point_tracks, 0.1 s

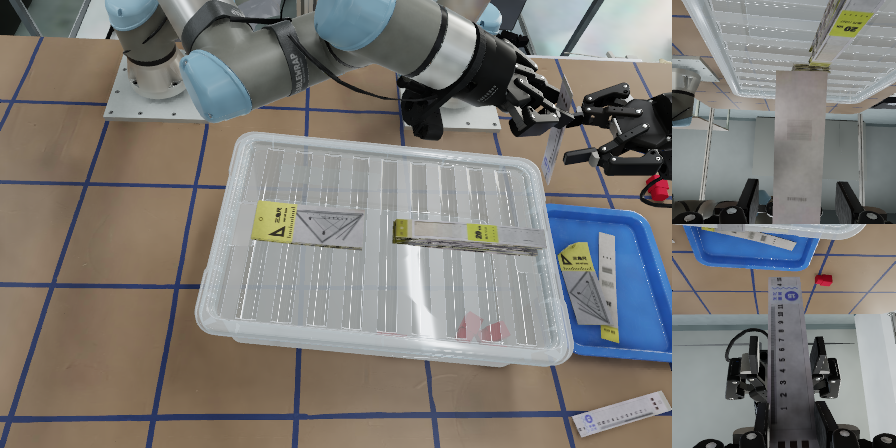R 277 -146 545, 87 20 44, -5 -87 49, 34. L 317 -117 601, -96 14 24, 1 88 -48, 57. Camera 830, 6 -49 -87
0: (487.3, 74.2, 0.492)
1: (562.7, 124.2, 0.532)
2: (550.0, 92.1, 0.558)
10: (663.6, 122.7, 0.573)
11: (572.3, 162.3, 0.583)
12: (557.7, 118.7, 0.619)

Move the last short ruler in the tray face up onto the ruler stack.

0: (479.6, 76.3, 0.490)
1: (551.9, 115.9, 0.538)
2: (547.2, 103.7, 0.548)
10: (716.5, 118.8, 0.558)
11: (621.4, 160.8, 0.571)
12: (603.6, 116.5, 0.608)
